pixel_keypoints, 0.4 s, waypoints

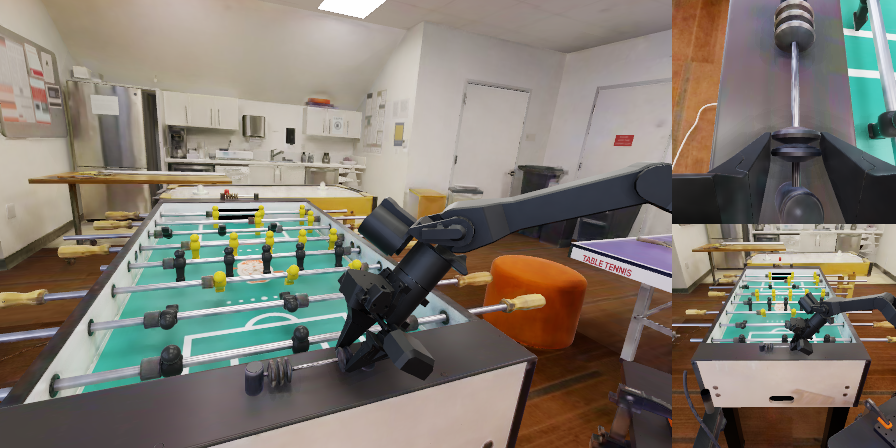R 17 187 449, -63 77 8, -36 -38 85, 31. Camera 431, 6 -97 -25

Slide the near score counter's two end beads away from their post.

R550602477504730456487673498
